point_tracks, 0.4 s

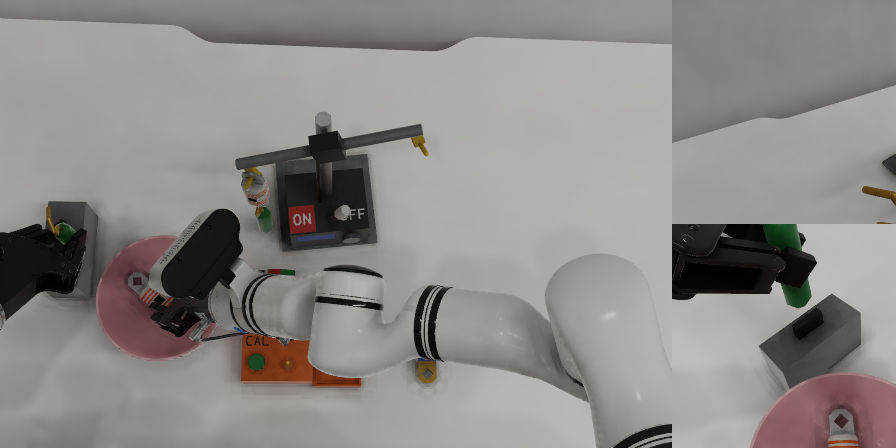R -184 81 983, -60 3 80, 53 -73 42, 36. L -278 13 900, 33 -46 82, 90 42 -13, 17. Camera 1057, 0 -31 -95
0: (225.5, 300.3, 0.887)
1: (157.4, 315.0, 0.971)
2: (187.7, 277.2, 0.995)
10: (-9.7, 298.3, 0.801)
11: (82.1, 244.3, 0.897)
12: (51.3, 229.3, 0.902)

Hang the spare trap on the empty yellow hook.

0: (249.5, 303.6, 0.843)
1: (189.2, 315.4, 0.938)
2: (228.6, 284.3, 0.961)
10: (-10.0, 298.6, 0.801)
11: (74.8, 241.1, 0.898)
12: (58.2, 233.0, 0.901)
